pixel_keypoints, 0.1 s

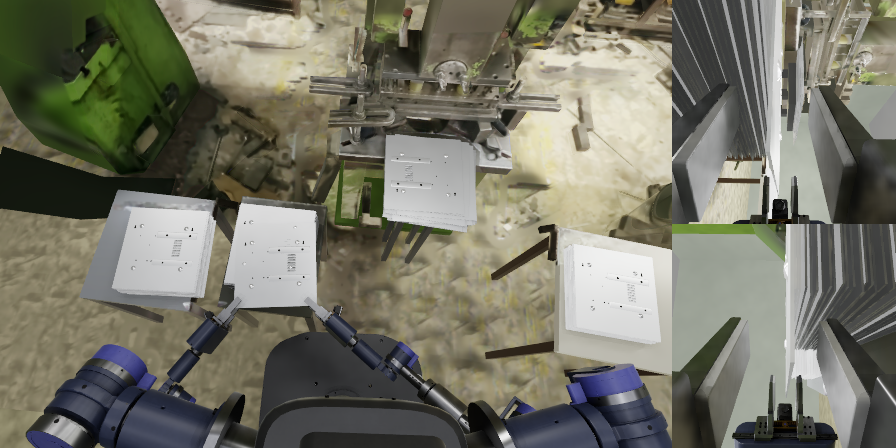R -82 243 1234, -76 -61 23, -2 37 93, 30. L -302 243 1233, 61 -73 30, 2 -37 -93, 30. Camera 1347, 2 -36 -93

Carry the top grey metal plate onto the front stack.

R502655500472613496473619503 L375664501401613497405619504
